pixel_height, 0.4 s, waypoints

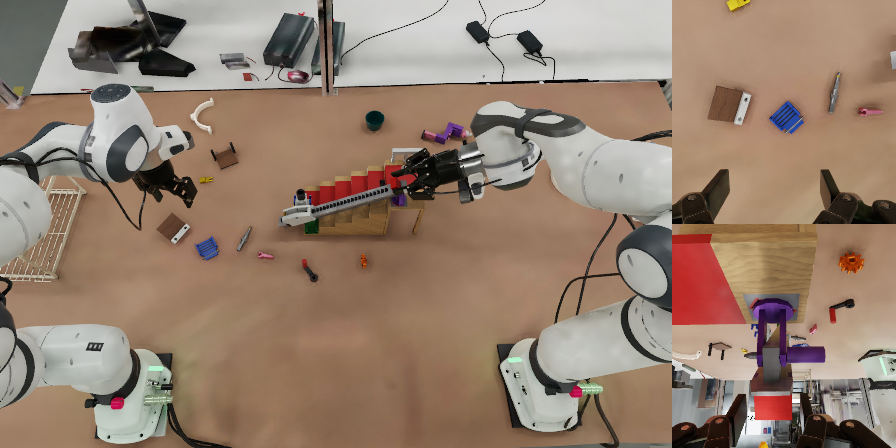R 147 955 589, -86 51 -1, 2 1 -100, 48. L -412 949 534, 2 100 -9, 97 -4 -22, 78. Camera 1206, -1 90 44, 100 1 0

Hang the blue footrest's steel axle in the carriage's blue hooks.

R407180265500500500499 L184207196473468490500
